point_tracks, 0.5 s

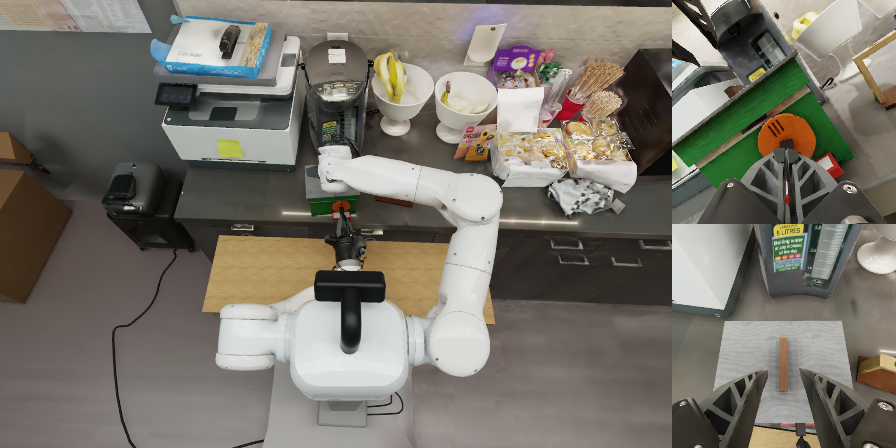R -11 -156 1122, -4 -10 99, 100 -8 3, 25. L 22 -15 1201, -8 -87 48, 82 22 53, 0. Camera 1101, -1 -49 -87
0: (333.7, 171.1, 1.002)
1: (324.9, 173.1, 1.121)
2: (339.7, 172.0, 1.122)
10: (345.9, 252.9, 1.144)
11: (345.1, 219.9, 1.207)
12: (340.1, 218.5, 1.196)

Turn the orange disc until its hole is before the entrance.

0: (333.8, 171.1, 1.003)
1: (324.8, 173.2, 1.121)
2: (339.8, 172.0, 1.123)
10: (346.0, 252.0, 1.146)
11: (345.1, 219.2, 1.209)
12: (340.1, 217.8, 1.199)
